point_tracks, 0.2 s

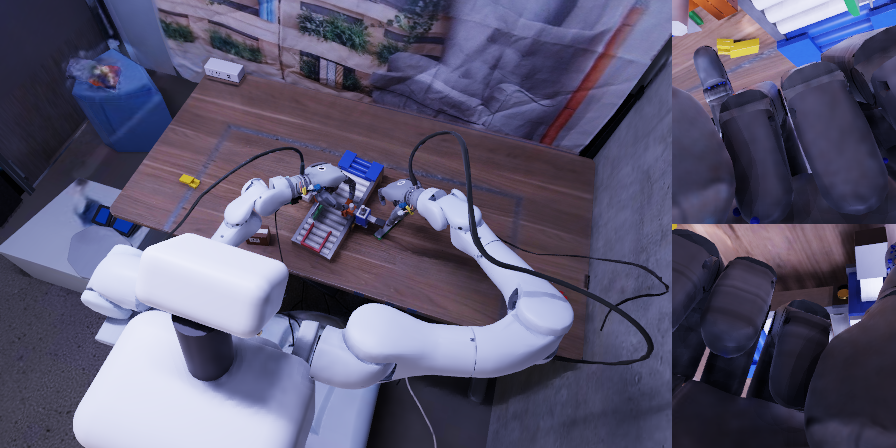R 149 -30 1278, -1 52 86, 12 85 -51, 55, tips -56 -132 241, -53 -200 242, -19 -136 143, 4 -133 146, 21 -137 140. L 37 -64 1303, 32 50 81, 43 -83 35, 20, tips -79 150 215, -78 179 215, -35 142 113, -14 142 110, 7 145 107. Camera 1221, 0 -51 -86
0: (393.8, 188.6, 1.175)
1: (386.4, 202.5, 1.297)
2: (391.2, 224.6, 1.259)
3: (-0.056, -0.132, 0.241)
4: (-0.053, -0.200, 0.242)
5: (-0.019, -0.136, 0.143)
6: (0.004, -0.133, 0.146)
7: (0.021, -0.137, 0.140)
10: (335.5, 177.7, 1.206)
11: (351.7, 196.2, 1.310)
12: (345.8, 207.7, 1.296)
13: (-0.079, 0.150, 0.215)
14: (-0.078, 0.179, 0.215)
15: (-0.035, 0.142, 0.113)
16: (-0.014, 0.142, 0.110)
17: (0.007, 0.145, 0.107)

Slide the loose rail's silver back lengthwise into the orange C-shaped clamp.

0: (397.4, 191.7, 1.188)
1: (390.1, 204.9, 1.310)
2: (398.4, 226.1, 1.274)
5: (-0.019, -0.135, 0.144)
10: (335.6, 177.7, 1.206)
11: (351.9, 195.8, 1.311)
12: (345.6, 208.2, 1.296)
13: (-0.079, 0.151, 0.215)
15: (-0.035, 0.142, 0.114)
